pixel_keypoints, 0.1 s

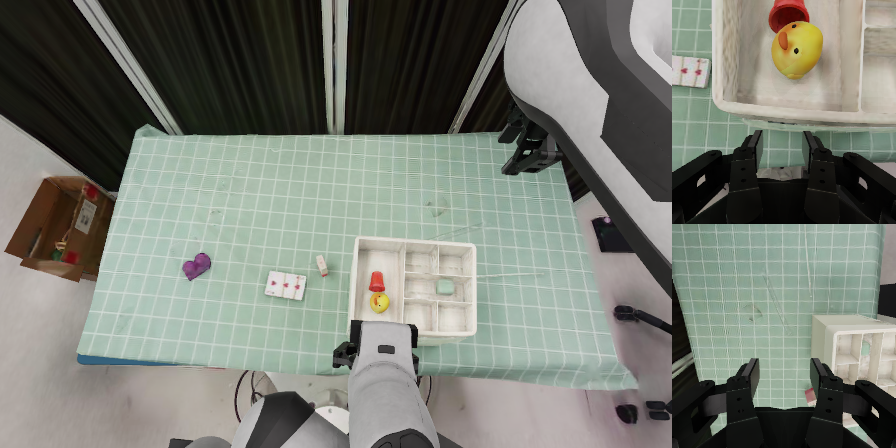R 252 -106 514, -1 38 93, -8 92 -38, 46. L 63 215 634, 2 0 100, 100 7 -2, 36. Camera 842, 1 -38 -93

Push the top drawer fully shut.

R723300500671360502676422498 L543718502552677502521673502
